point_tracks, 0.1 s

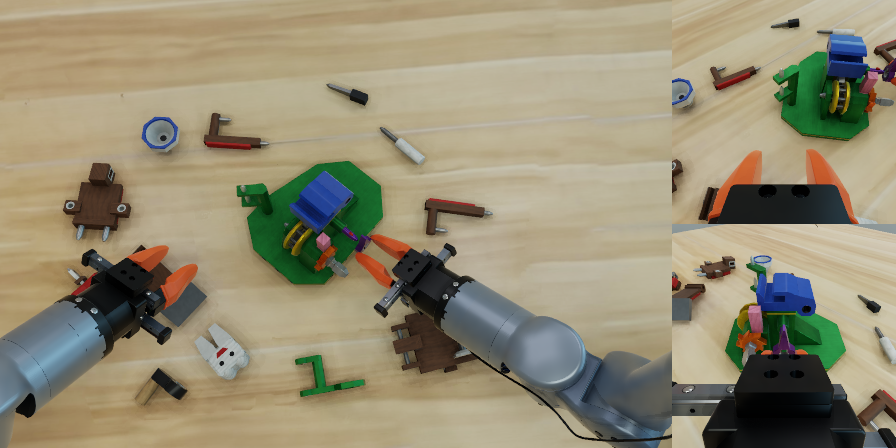R 42 31 710, -66 -42 62, 66 -72 22, 21. L -173 41 636, 42 -41 81, 84 52 -17, 31. Camera 756, 0 -30 -95
0: (449.5, 299.8, 0.635)
1: (359.8, 262.9, 0.706)
2: (382.2, 237.6, 0.715)
10: (90.6, 322.9, 0.539)
11: (194.0, 275.2, 0.632)
12: (156.2, 249.6, 0.641)

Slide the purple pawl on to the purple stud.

0: (445.9, 297.5, 0.634)
1: (359.8, 256.5, 0.705)
2: (375.3, 239.1, 0.711)
10: (90.6, 323.0, 0.539)
11: (194.2, 275.4, 0.632)
12: (156.0, 249.6, 0.641)
